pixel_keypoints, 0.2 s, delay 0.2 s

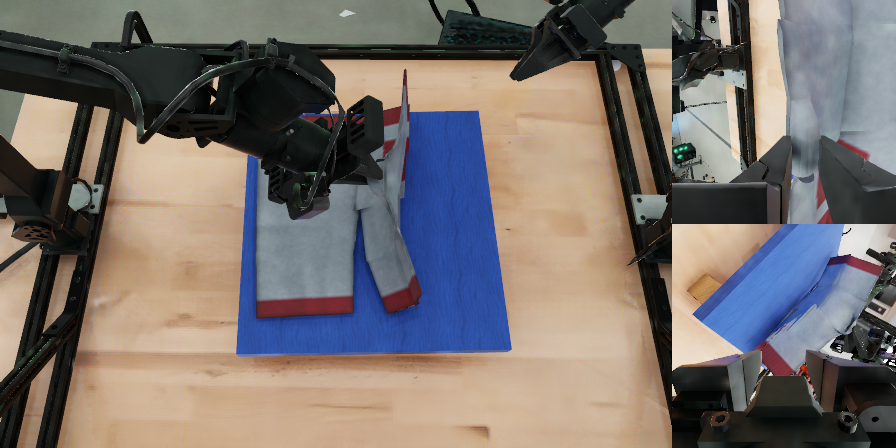R 251 -203 736, -71 64 28, -13 27 -95, 39. L 40 -59 644, 77 26 59, -64 30 71, 11. Camera 801, -2 -39 -92

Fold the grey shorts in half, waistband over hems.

R758177500680276503688276497 L425375505508430494518421505
